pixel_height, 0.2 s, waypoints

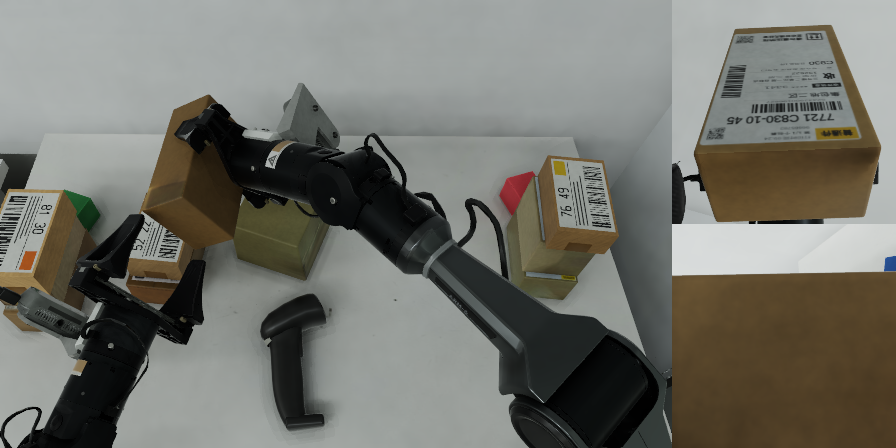R -135 497 425, -72 45 53, 50 87 -6, 83. L -169 510 301, 29 -11 95, -50 -87 5, 93. Camera 779, 2 83 55, 100 -3 0

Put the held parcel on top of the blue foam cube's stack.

R210155283500500500459 L169243271501501499501
